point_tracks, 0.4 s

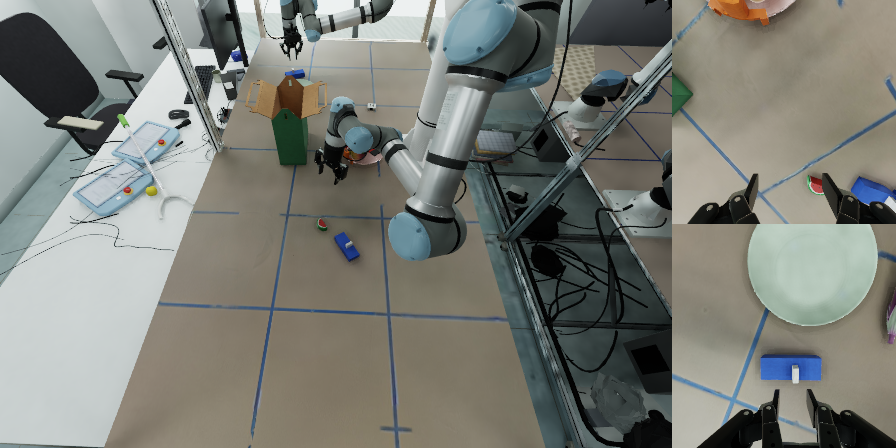R -258 -994 1750, -2 53 85, -94 27 -19, 37. L -31 -183 1168, -17 63 76, 76 57 -31, 79. Camera 996, 1 -56 -83
0: (290.6, 36.5, 1.648)
1: (297.5, 57.2, 1.756)
2: (288.2, 58.7, 1.745)
10: (333.1, 153.8, 1.077)
11: (337.8, 184.7, 1.153)
12: (319.1, 171.7, 1.183)

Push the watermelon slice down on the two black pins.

0: (290.6, 36.5, 1.648)
1: (297.4, 57.2, 1.756)
2: (288.2, 58.7, 1.745)
10: (332.2, 187.5, 1.044)
11: (331.9, 219.3, 1.109)
12: (319.8, 201.2, 1.156)
